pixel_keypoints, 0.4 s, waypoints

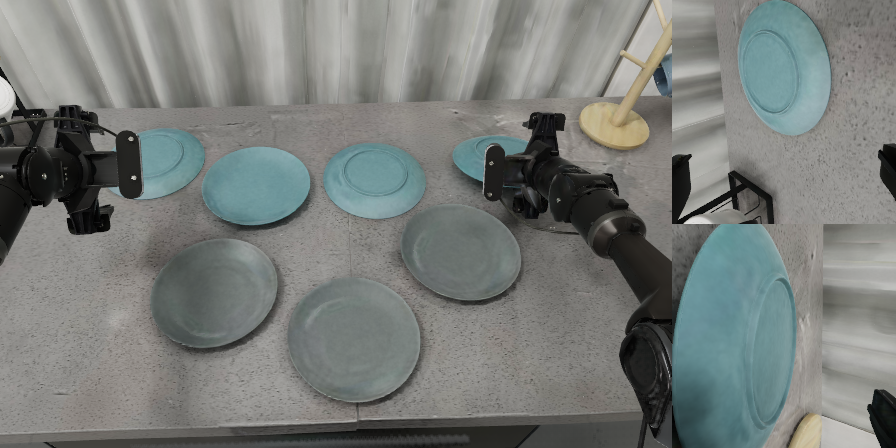R 302 -108 818, 2 -35 94, 3 -94 -35, 98. L -330 -73 706, -7 -15 99, 6 99 15, 98. Camera 657, 0 -62 -78

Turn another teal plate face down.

R716435497685494486689381527 L224429500270486500259356500
